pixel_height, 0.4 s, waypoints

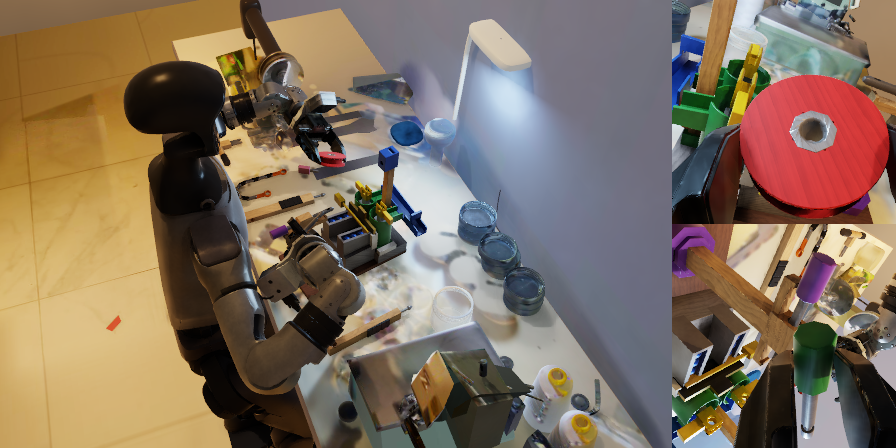R -64 829 702, -25 57 78, -61 -72 33, 17. L -9 869 946, 46 11 -88, -81 -36 -46, 55. Camera 1028, 0 75 67, 100 0 0

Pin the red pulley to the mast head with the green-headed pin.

R291209217516489503483 L323156226451527524459
